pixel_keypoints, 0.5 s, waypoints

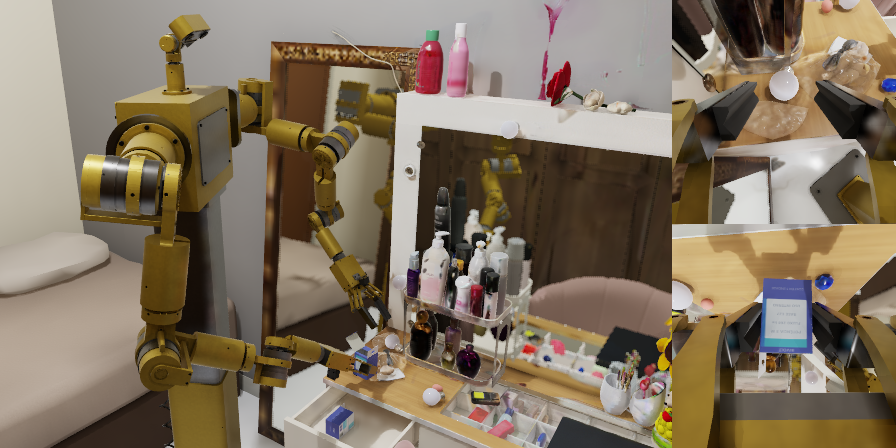R 78 383 1626, 55 32 78, -76 -21 62, 46. L 136 298 1842, 54 82 -20, -66 26 -71, 58. Camera 1104, 0 -94 -34

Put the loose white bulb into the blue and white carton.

R506710503537724505521712502 L523596500535653498553637502
